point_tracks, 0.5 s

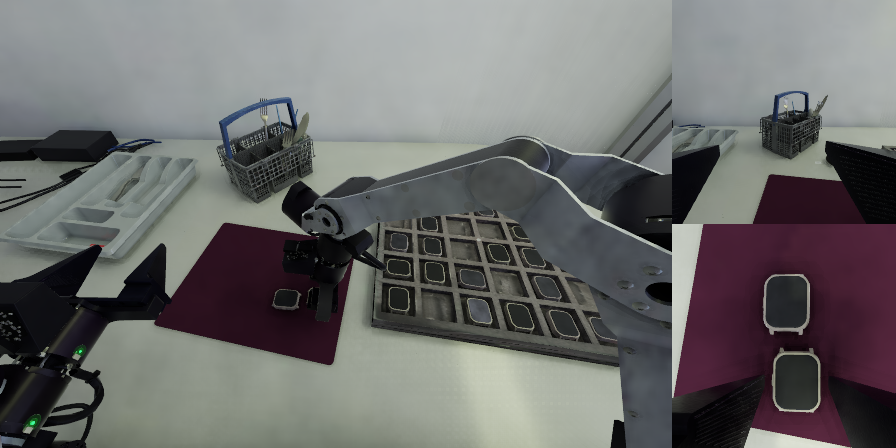R -31 135 501, -20 66 72, 6 -73 69, 52. L -285 39 349, 0 -70 71, 100 -2 -2, 88. Camera 481, -1 -69 -73
0: (331.8, 258.6, 0.414)
1: (318.2, 311.5, 0.476)
2: (322.1, 277.6, 0.525)
10: (57.4, 344.6, 0.264)
11: (164.9, 252.4, 0.349)
12: (86.4, 253.5, 0.350)

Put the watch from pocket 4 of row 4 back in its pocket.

0: (331.9, 259.9, 0.417)
1: (319.2, 306.5, 0.486)
2: (321.9, 283.8, 0.520)
